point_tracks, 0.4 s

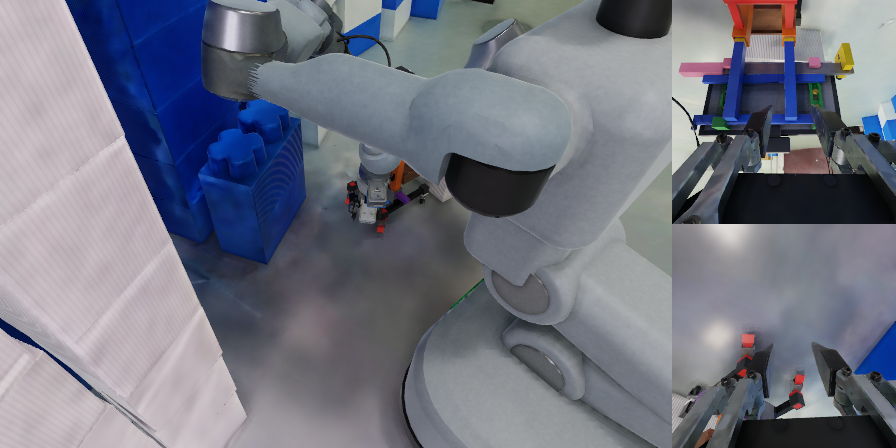R 70 -14 1187, -10 49 87, -100 -6 -8, 39. L 92 -352 1098, 53 16 83, -63 -59 51, 39. Camera 1000, 0 -67 -75
0: (368.2, 195.7, 1.083)
1: (371.7, 219.8, 1.190)
2: (350.7, 218.5, 1.185)
10: (348.1, 66.3, 0.998)
11: (364.2, 83.1, 1.113)
12: (379.5, 92.9, 1.083)

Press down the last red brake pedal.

0: (371.4, 196.9, 1.074)
1: (374.5, 221.5, 1.180)
2: (353.1, 220.7, 1.174)
10: (348.2, 66.4, 0.998)
11: (364.1, 83.1, 1.113)
12: (379.7, 93.0, 1.083)
